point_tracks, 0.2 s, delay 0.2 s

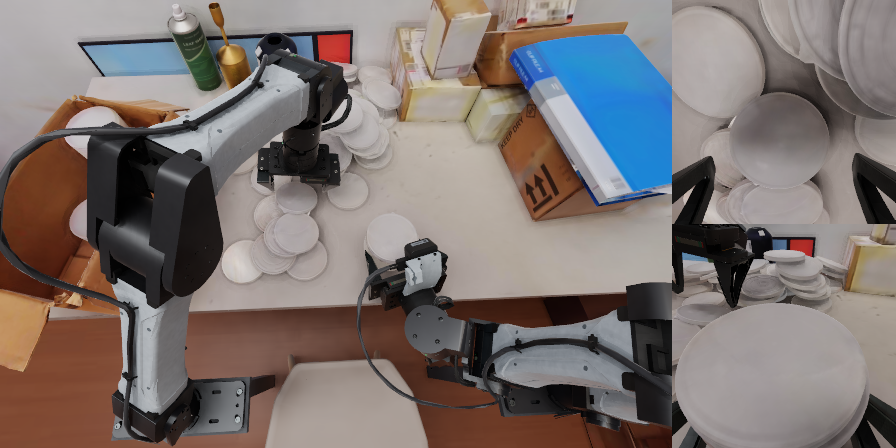R 100 47 557, -30 -74 60, 95 -28 13, 88. L -74 -76 614, -14 41 90, 99 1 15, 97. Camera 590, 1 -40 -92
0: (424.4, 312.0, 0.485)
1: (363.8, 259.5, 0.550)
2: (420.1, 241.5, 0.564)
10: (300.7, 146.0, 0.506)
11: (328.0, 186.1, 0.623)
12: (267.7, 184.2, 0.605)

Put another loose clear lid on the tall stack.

0: (424.4, 311.9, 0.484)
1: (366.9, 258.4, 0.550)
2: (417.1, 242.4, 0.563)
10: (302.0, 151.2, 0.528)
11: (326.7, 191.6, 0.643)
12: (267.8, 189.0, 0.623)
